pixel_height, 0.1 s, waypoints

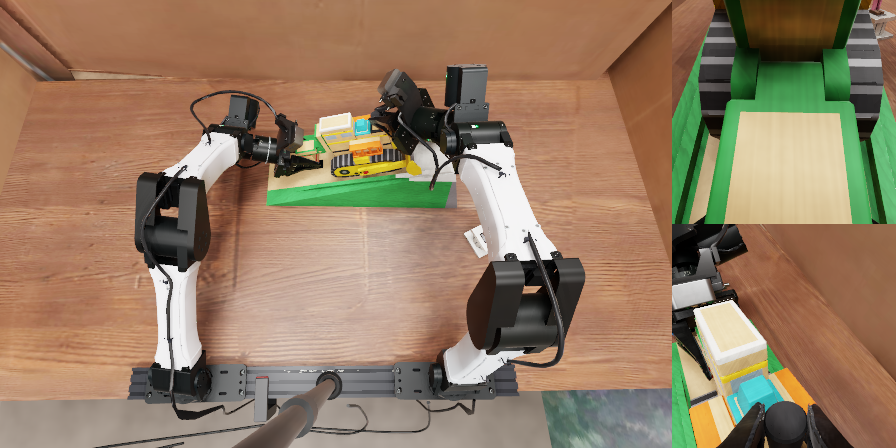R 79 613 427, -70 50 50, 50 -15 85, 18. L -48 772 427, 95 30 -2, -1 -2 -100, 32. Camera 850, 0 95 33, 100 0 0

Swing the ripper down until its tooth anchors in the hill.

R375119233500499499482 L318161070500501503498
